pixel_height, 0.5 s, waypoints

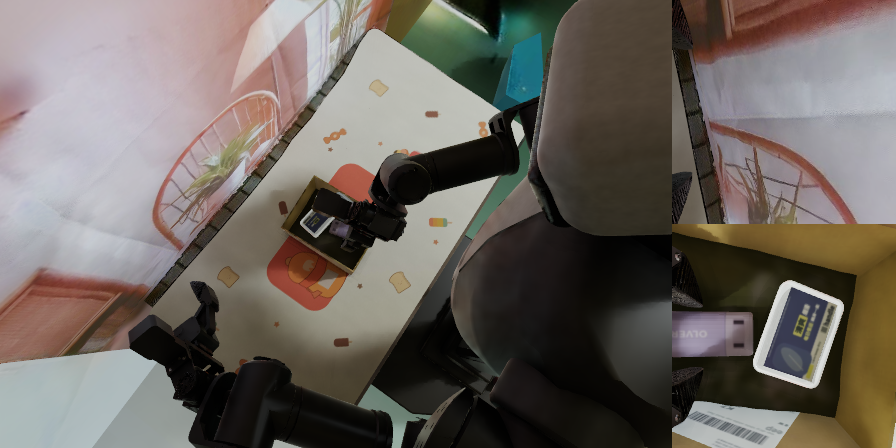R 35 995 223, -20 97 14, 38 -5 92, 49. L -320 798 48, -52 59 62, 76 0 64, 92. Camera 1031, 0 97 24, 100 0 0

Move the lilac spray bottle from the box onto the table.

R349232031500500500499
